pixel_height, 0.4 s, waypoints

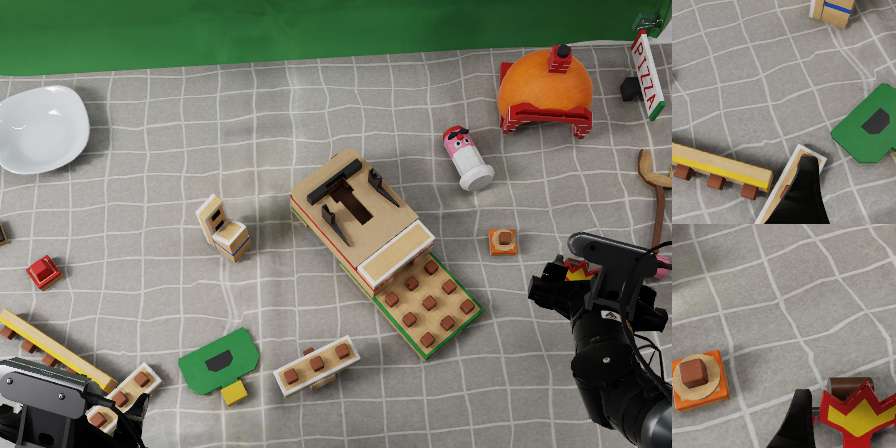R 295 864 294, 20 68 71, 96 -1 -27, 70. L -218 760 134, 19 72 67, 96 0 -27, 57. Camera 929, 0 92 38, 100 0 0

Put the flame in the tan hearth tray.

R585272064500498502499 L109398169500500500501
